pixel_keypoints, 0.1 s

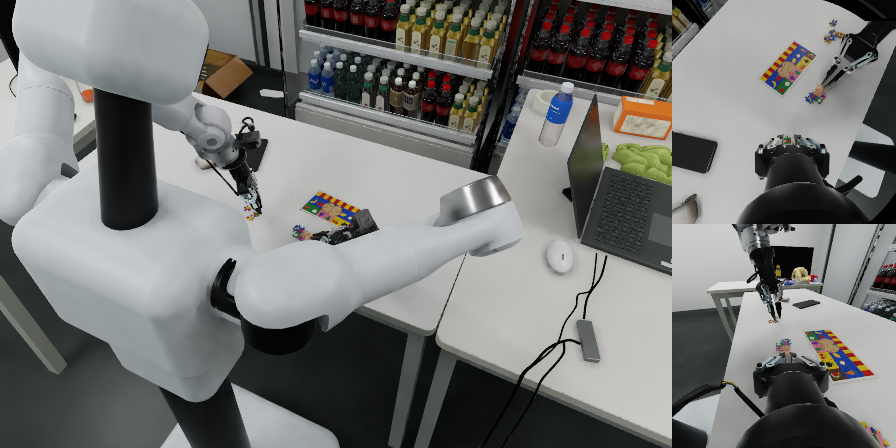R -59 34 1328, -65 -6 76, 66 -54 52, 10. L -208 -43 1381, 25 66 71, 9 71 -70, 24. Camera 978, 0 -70 -71

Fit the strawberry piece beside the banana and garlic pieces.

R508525500475523502481516498 L405430500423486498422466502
